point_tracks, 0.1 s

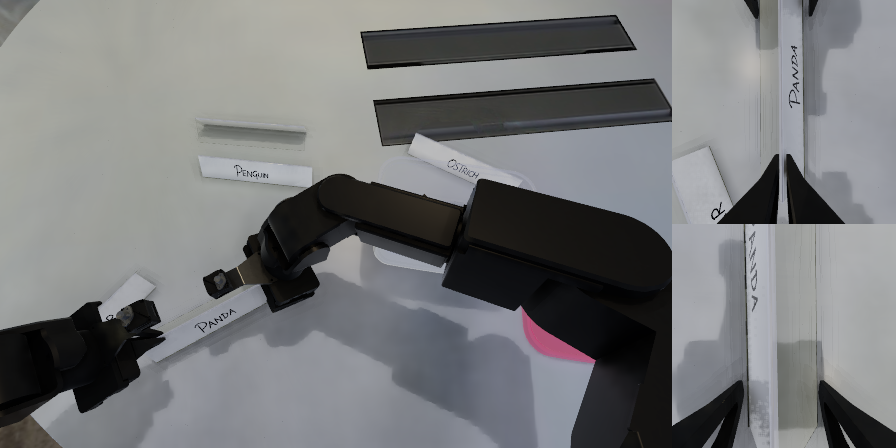R -102 98 544, -36 53 77, -48 -81 33, 58. L -241 153 464, 35 10 93, 49 83 -27, 5. Camera 562, 2 -39 -92
0: (289.8, 250.5, 0.451)
1: (280.6, 309.4, 0.531)
2: (259.6, 265.6, 0.557)
10: (54.2, 364.6, 0.353)
11: (157.3, 348.4, 0.461)
12: (150.7, 330.9, 0.468)

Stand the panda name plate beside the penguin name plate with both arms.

0: (289.8, 250.6, 0.451)
1: (280.6, 309.4, 0.531)
2: (259.7, 265.7, 0.557)
10: (53.1, 364.6, 0.351)
11: (156.3, 346.1, 0.460)
12: (151.0, 332.2, 0.465)
